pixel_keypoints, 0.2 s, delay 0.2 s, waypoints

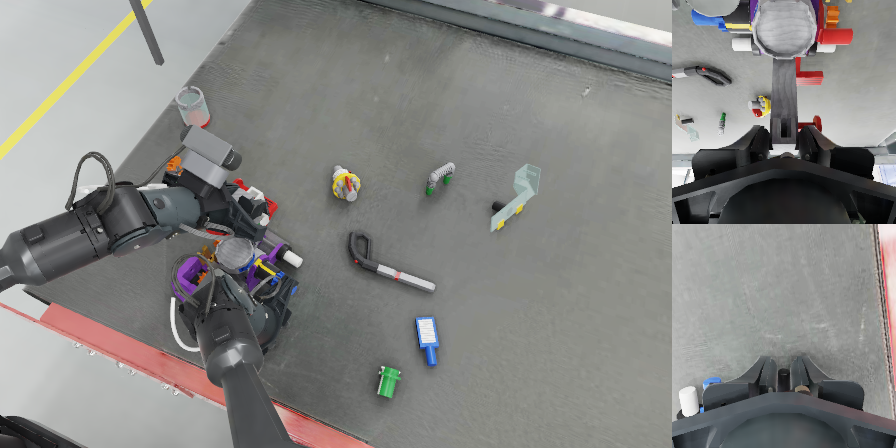R -97 167 747, 18 32 93, -57 80 -17, 11. L -135 -35 698, 40 -14 91, -83 -48 29, 26. Camera 760, 0 -49 -87

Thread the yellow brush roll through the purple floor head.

R407638498435644499429660502 L353478501403459495413468506
